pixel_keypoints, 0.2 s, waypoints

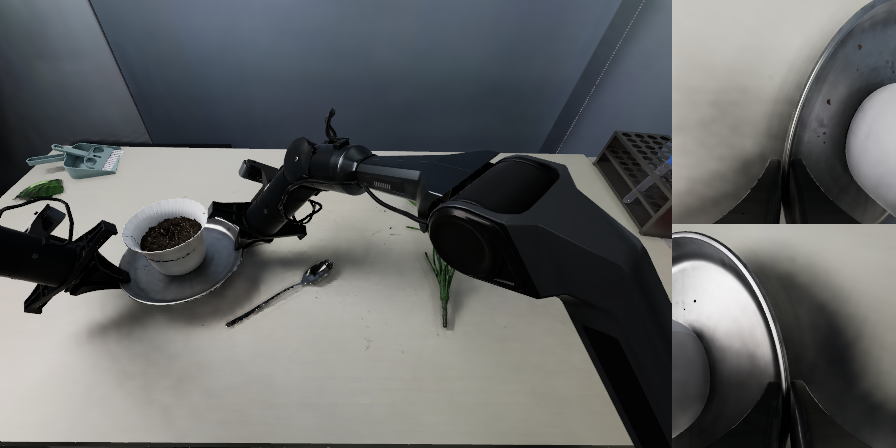R -163 31 581, -60 51 62, 79 23 57, 5. L -340 86 520, 43 37 82, 71 -70 -6, 5. Camera 487, 2 -70 -71

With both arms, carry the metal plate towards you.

R399500406360561405372562405 L119649315230643369222660367
